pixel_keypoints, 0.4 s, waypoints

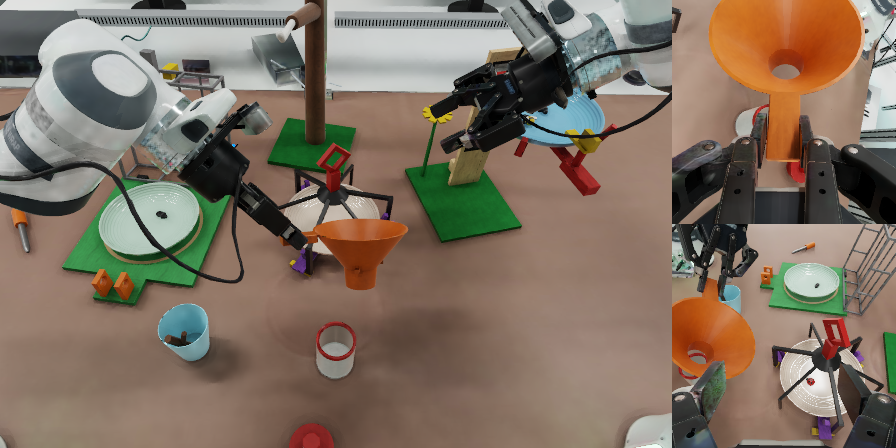R 150 -138 633, -83 38 40, -3 -76 65, 78. L -59 19 608, 68 63 38, 34 19 -92, 24. Camera 728, 3 -65 -76

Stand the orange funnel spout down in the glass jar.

R684297501609391503596332499 L386446505449541519450530482
